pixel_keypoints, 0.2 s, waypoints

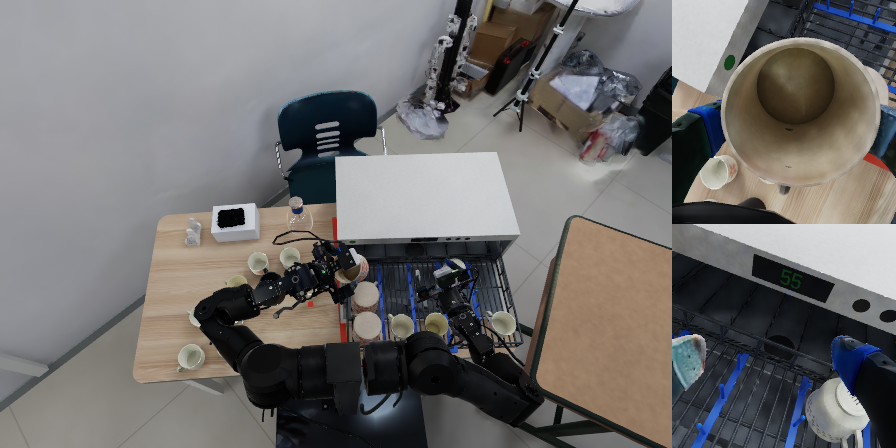R 273 120 1113, -24 -67 70, 92 -39 -5, 79. L 30 117 1034, 56 -4 82, 43 87 -25, 81. Camera 1263, -2 -49 -87

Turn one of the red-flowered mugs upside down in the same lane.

R604610488564571472597540464 L470587490506588492500554472
